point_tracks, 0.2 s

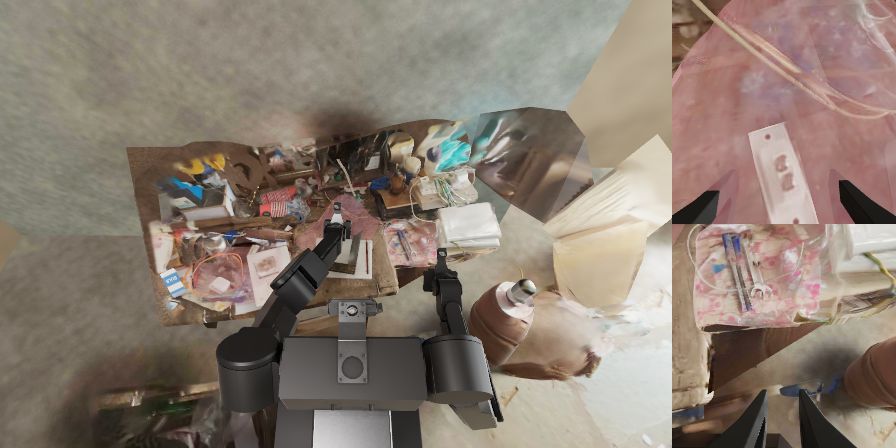R 323 166 1267, 2 -13 99, 100 1 -2, 19. L 12 5 1515, 10 -21 97, 99 4 -9, 54. Camera 1275, -2 -56 -83
0: (443.2, 284.5, 1.148)
1: (427.8, 274.2, 1.268)
2: (439.6, 274.3, 1.267)
10: (336.2, 232.2, 1.398)
11: (348.6, 225.7, 1.511)
12: (329.8, 224.8, 1.518)

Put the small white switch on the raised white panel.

0: (443.2, 284.6, 1.148)
1: (427.7, 274.2, 1.268)
2: (439.8, 274.4, 1.267)
10: (335.9, 232.7, 1.399)
11: (348.5, 226.0, 1.512)
12: (329.4, 225.3, 1.519)
